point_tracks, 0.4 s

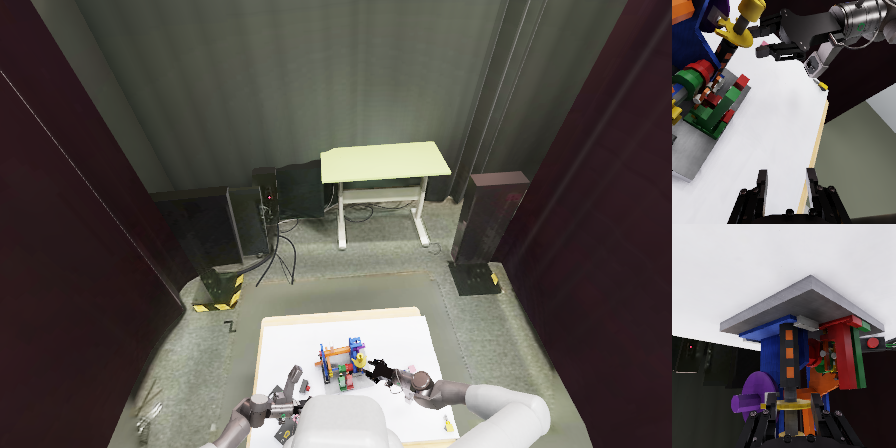R 131 580 1214, -67 8 74, -57 58 -58, 33. L -31 677 1116, 92 17 35, 35 1 -94, 38. Camera 1386, -3 -71 -71
0: (392.3, 375.9, 1.125)
1: (371.6, 361.7, 1.229)
2: (364.9, 373.0, 1.198)
10: (296.5, 407.2, 1.075)
11: (330.3, 410.5, 1.089)
12: (325.2, 401.4, 1.144)

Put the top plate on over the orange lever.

0: (396.9, 375.6, 1.101)
1: (376.8, 364.4, 1.209)
2: (368.2, 371.9, 1.173)
10: (270.3, 412.4, 1.050)
11: (303.9, 413.0, 1.093)
12: (295.5, 401.6, 1.147)
